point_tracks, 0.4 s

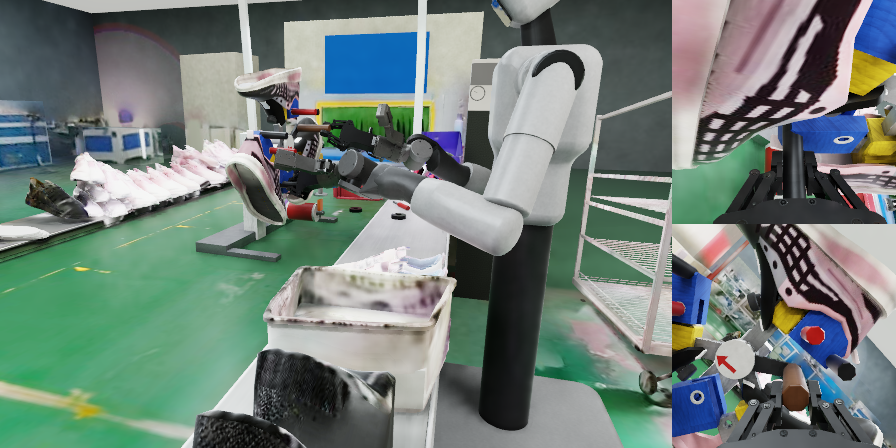R -28 -254 1180, -96 -28 -5, 23 -87 43, 20. L -117 -103 1160, -65 7 76, 18 -95 24, 17. Camera 328, 1 -97 -25
0: (368.4, 142.1, 1.186)
1: (323.6, 135.1, 1.171)
2: (327.3, 123.4, 1.189)
10: (319.8, 178.1, 1.069)
11: (292.9, 178.2, 1.164)
12: (290.0, 191.3, 1.155)

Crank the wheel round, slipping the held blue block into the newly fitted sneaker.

0: (368.8, 143.0, 1.188)
1: (325.0, 133.3, 1.179)
2: (326.8, 127.4, 1.187)
10: (322.5, 176.3, 1.082)
11: (294.9, 177.9, 1.175)
12: (293.7, 185.1, 1.171)
